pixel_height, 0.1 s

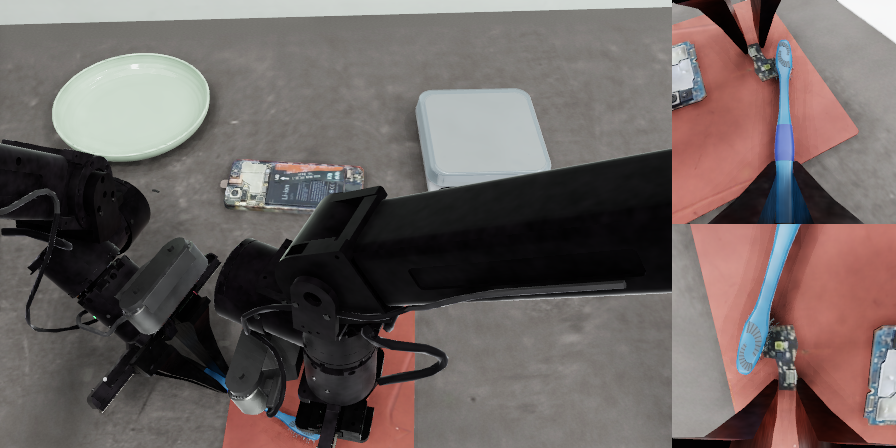R 8 597 258, 2 100 -1, 21 0 98, 10. L -110 591 294, 67 65 -35, -50 5 -86, 9. Camera 612, 0 78 63, 100 0 0

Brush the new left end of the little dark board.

R344418015500500500496 L220371022501500501491
